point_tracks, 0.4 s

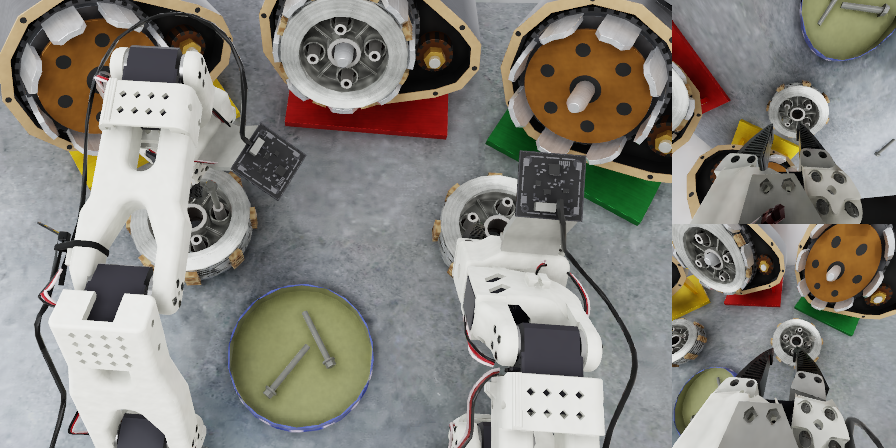R 127 7 494, 4 -38 92, 100 8 -1, 24. L -108 -41 538, 1 33 95, -48 83 -28, 27. Camera 567, 1 -42 -91
0: (543.1, 313.5, 0.383)
1: (474.0, 231.0, 0.494)
2: (531.4, 235.6, 0.494)
10: (168.6, 101.1, 0.424)
11: (189.8, 197.6, 0.531)
12: (220.1, 151.7, 0.544)

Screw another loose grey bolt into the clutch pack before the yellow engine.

0: (543.2, 313.3, 0.383)
1: (473.6, 230.7, 0.494)
2: (531.9, 235.4, 0.494)
10: (176.5, 113.2, 0.453)
11: (192.7, 212.0, 0.555)
12: (223.0, 168.2, 0.572)
